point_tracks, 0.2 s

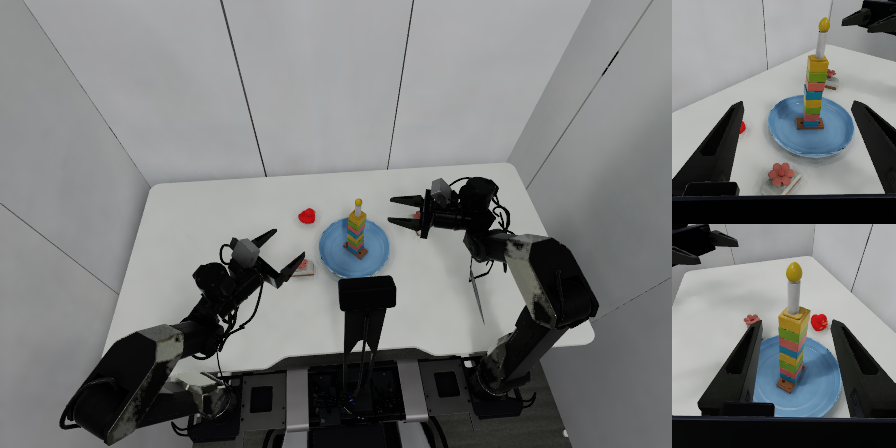R 135 -32 823, -97 -13 19, 21 -80 56, 56. L -109 47 787, 67 -61 43, 75 55 -38, 90. Camera 878, -1 -56 -83
0: (448.2, 216.5, 0.801)
1: (392.4, 223.3, 0.802)
2: (396.4, 197.5, 0.845)
10: (244.0, 282.2, 0.735)
11: (304.0, 259.7, 0.766)
12: (269.6, 231.4, 0.808)

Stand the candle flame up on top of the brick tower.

0: (463.3, 233.2, 0.780)
1: (403.6, 235.3, 0.787)
2: (414.6, 203.5, 0.836)
10: (244.0, 282.1, 0.735)
11: (304.2, 259.8, 0.766)
12: (269.4, 231.3, 0.808)
